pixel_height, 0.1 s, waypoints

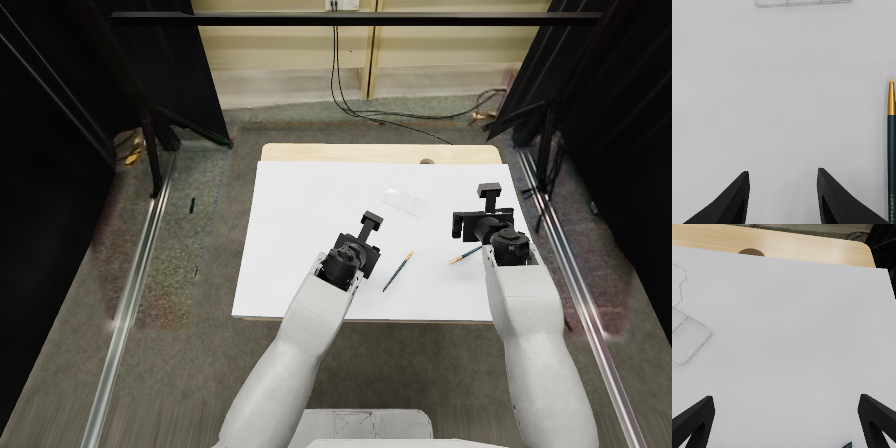R 351 711 443, 7 62 79, 99 -11 1, 89. L 68 741 363, 30 76 58, 86 5 -51, 41. Camera 819, 0 86 51, 100 0 0

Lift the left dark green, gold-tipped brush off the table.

R474215108500500500499 L387255074495512499501
